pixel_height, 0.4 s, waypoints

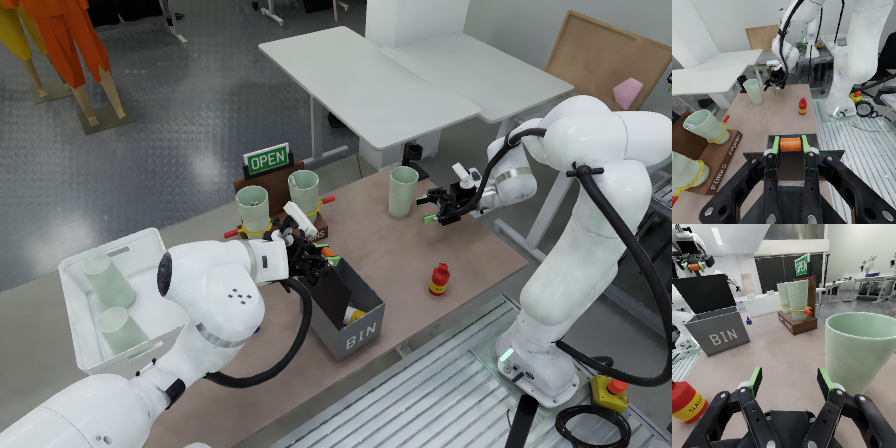R 263 881 911, -97 22 -13, -11 11 99, 83. L -12 671 558, 71 48 51, 58 0 -81, 31. Camera 982, 1 72 70, 100 -1 0

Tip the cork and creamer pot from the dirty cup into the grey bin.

R425204085507517506499 L328256311500500500469
